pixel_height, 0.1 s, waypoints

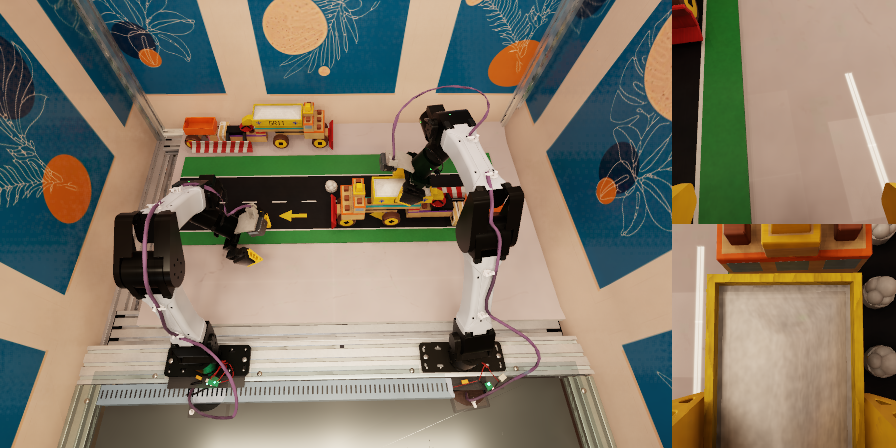R 163 797 570, -49 87 -6, -2 6 100, 72. L -194 865 447, 74 66 -9, -12 0 -99, 92. Camera 943, 0 87 50, 100 0 0

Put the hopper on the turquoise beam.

R394186148506501500458 L263242078500500500501
